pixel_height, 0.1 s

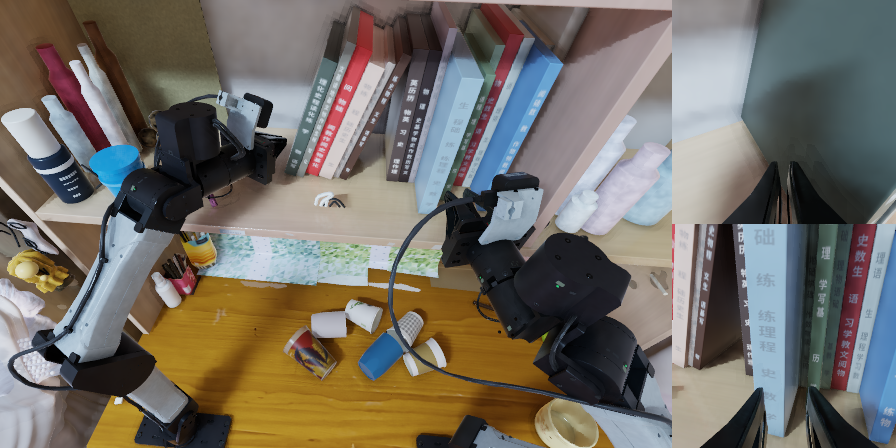R 180 319 343, -18 -5 98, 98 -1 18, 26. L -100 343 516, 54 19 82, 84 1 -55, 8. Camera 868, 1 74 68, 100 -1 0

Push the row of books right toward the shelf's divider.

R454195544494503500501 L284142505493499503501
